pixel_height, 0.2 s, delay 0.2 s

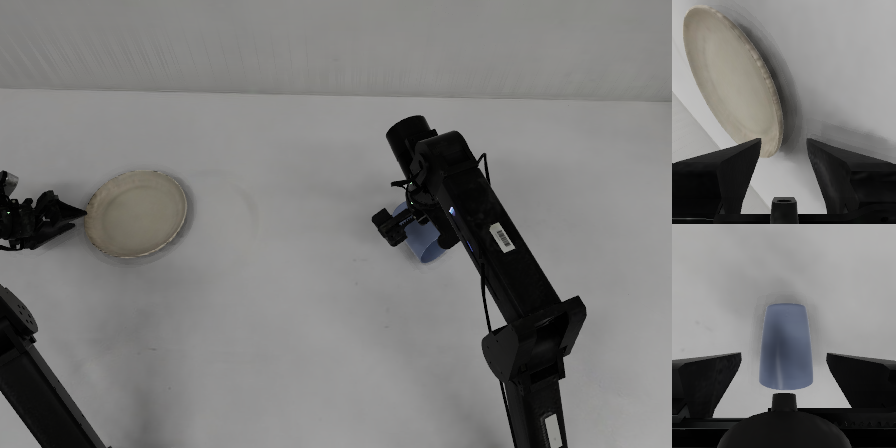R 135 776 442, 5 97 22, 82 -17 55, 88. L -504 848 475, 54 71 44, -72 66 -18, 45. Camera 881, -1 88 48, 100 1 0

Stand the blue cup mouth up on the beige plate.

R418215105500500500500 L081221024501500501499
